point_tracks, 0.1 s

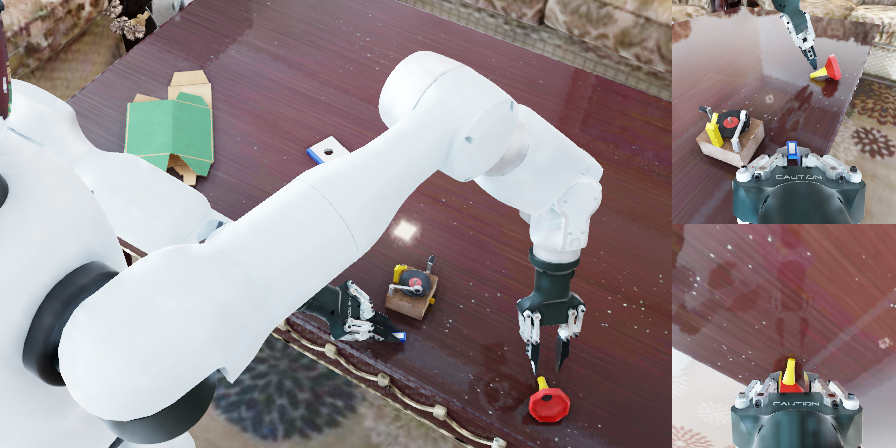R 310 210 1144, 5 91 42, 99 -9 7, 33. L 91 172 1201, 79 43 44, -7 77 -63, 14. Camera 1064, 0 -63 -78
0: (551.5, 296.1, 1.094)
1: (529.0, 368.8, 1.142)
2: (563.9, 365.1, 1.145)
10: (333.7, 305.5, 1.149)
11: (394.9, 344.8, 1.191)
12: (395.4, 326.0, 1.212)

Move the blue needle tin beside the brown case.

0: (551.6, 295.9, 1.094)
1: (529.0, 368.6, 1.142)
2: (563.9, 365.0, 1.145)
10: (334.6, 308.6, 1.153)
11: (395.5, 345.6, 1.197)
12: (396.0, 330.7, 1.214)
